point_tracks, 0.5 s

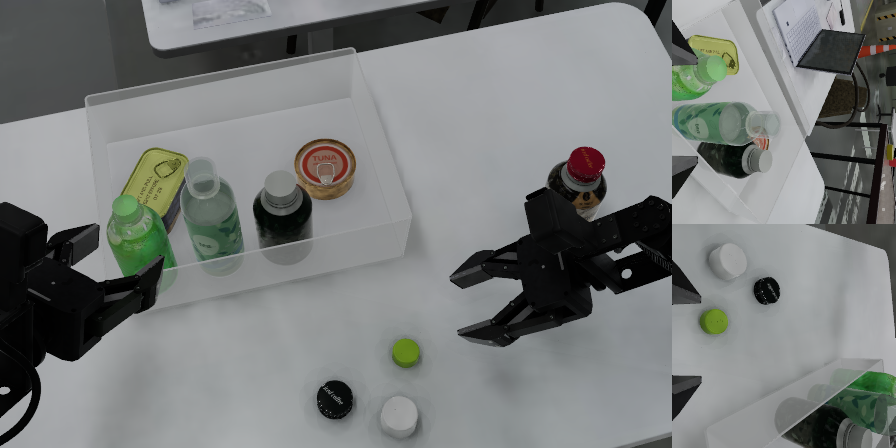R 139 86 877, -80 35 49, -6 -86 51, 56. L -200 28 791, 42 -43 80, 88 39 -25, 68. Camera 867, 0 -52 -85
0: (575.3, 268.9, 0.818)
1: (473.4, 339.9, 0.857)
2: (462.9, 274.2, 0.896)
10: (34.8, 320.9, 0.695)
11: (163.3, 273.2, 0.780)
12: (86.5, 235.5, 0.802)

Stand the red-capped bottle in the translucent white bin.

0: (651.7, 265.1, 0.810)
1: (528.3, 312.0, 0.855)
2: (539.1, 237.4, 0.901)
10: (49.2, 281.3, 0.668)
11: (197.0, 280.0, 0.739)
12: (140.4, 215.7, 0.774)
